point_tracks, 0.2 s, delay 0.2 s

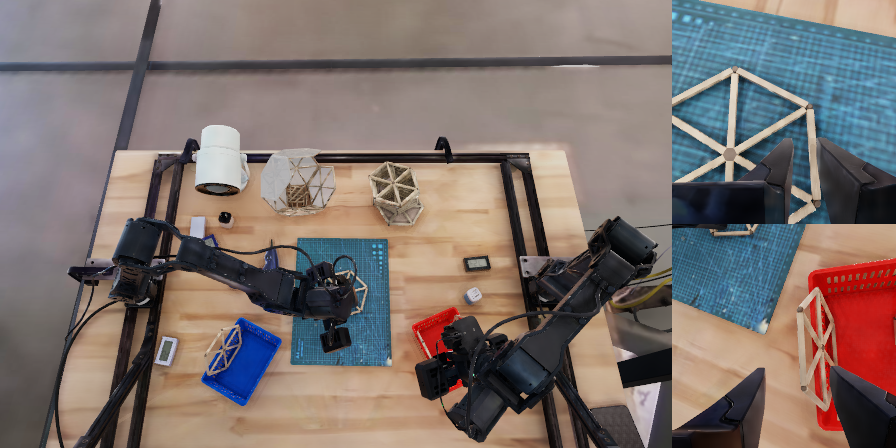R 201 257 872, -36 13 92, 90 -21 38, 34. L 21 192 1039, 55 22 80, 23 88 -40, 13. Camera 1054, 0 -42 -91
0: (484.2, 370.5, 0.761)
1: (430.5, 364.7, 0.861)
2: (453.8, 355.5, 0.882)
10: (313.7, 304.9, 0.942)
11: (347.0, 316.2, 1.032)
12: (343.5, 302.3, 1.045)

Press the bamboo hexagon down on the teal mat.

0: (484.3, 370.4, 0.761)
1: (430.3, 364.8, 0.861)
2: (454.1, 355.3, 0.882)
10: (310.2, 291.0, 0.957)
11: (343.9, 299.7, 1.048)
12: (341.7, 291.4, 1.057)
